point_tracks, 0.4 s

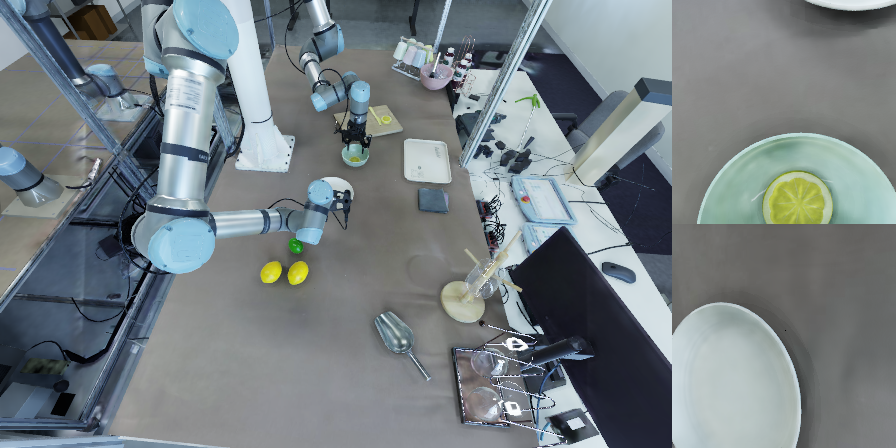R -43 -66 1171, 2 10 100, -4 99 -10, 32. L 95 -356 1392, -1 58 82, -96 -24 16, 68. Camera 997, 1 -58 -81
0: (323.8, 202.7, 1.052)
1: (325.8, 201.5, 1.174)
2: (325.2, 214.0, 1.169)
10: (357.3, 129.3, 1.294)
11: (346.8, 148.6, 1.399)
12: (364.4, 152.2, 1.385)

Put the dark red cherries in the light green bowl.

0: (323.7, 202.7, 1.052)
1: (325.8, 201.4, 1.174)
2: (325.2, 214.1, 1.169)
10: (358.1, 122.7, 1.267)
11: (347.4, 142.8, 1.372)
12: (365.3, 146.4, 1.358)
